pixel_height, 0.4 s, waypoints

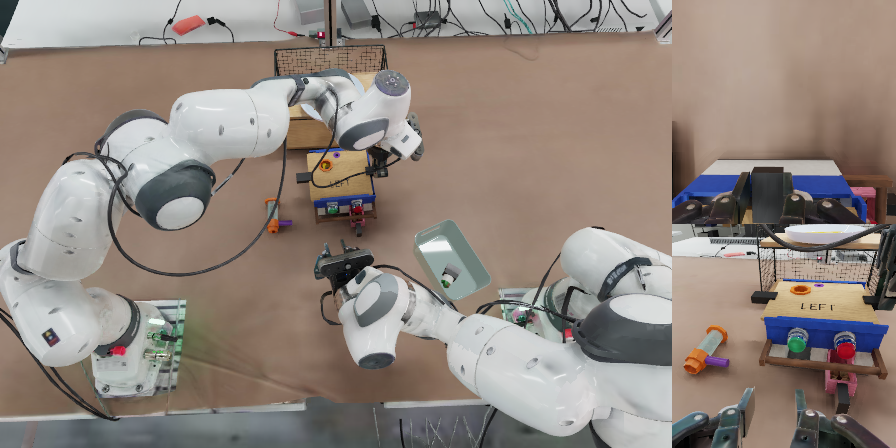R -8 957 359, -19 50 85, 97 0 22, 36. L 105 949 584, 1 100 6, 11 6 -99, 26. Camera 1055, -1 91 40, 100 1 0

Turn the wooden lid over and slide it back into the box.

R335247098500500500499 L379169106500500498474
